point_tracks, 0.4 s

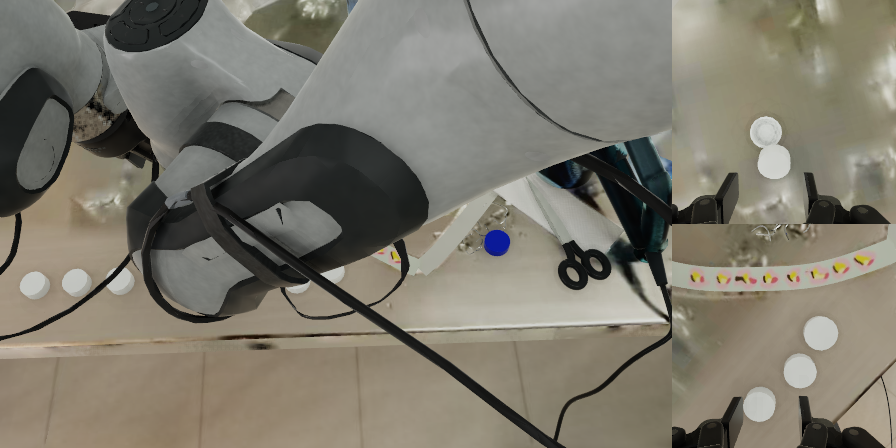R -78 34 723, 10 47 88, 65 64 -41, 45. L -205 -73 792, 16 24 96, 96 18 -21, 52. Camera 700, -10 -47 -88
0: (237.2, 199.4, 0.618)
1: (244.8, 235.8, 0.737)
2: (281.8, 275.8, 0.710)
10: (112.3, 122.2, 0.677)
11: (189.0, 166.6, 0.785)
12: (133.6, 156.7, 0.800)

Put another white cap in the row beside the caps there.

0: (237.1, 199.5, 0.618)
1: (244.7, 235.7, 0.737)
2: (281.9, 275.9, 0.710)
10: (124.9, 130.1, 0.702)
11: (198.2, 171.9, 0.809)
12: (143.7, 162.6, 0.824)
